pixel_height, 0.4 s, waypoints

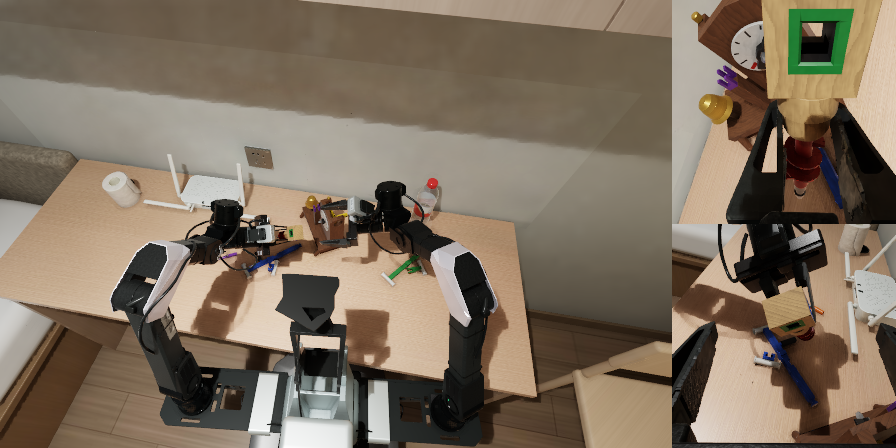R -17 733 487, -99 16 2, 0 -16 99, 90. L -122 813 508, 85 40 33, 10 49 -86, 26. Camera 989, 1 83 56, 100 -2 0

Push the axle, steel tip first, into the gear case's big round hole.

R315236227545482507501 L290239192505506493474
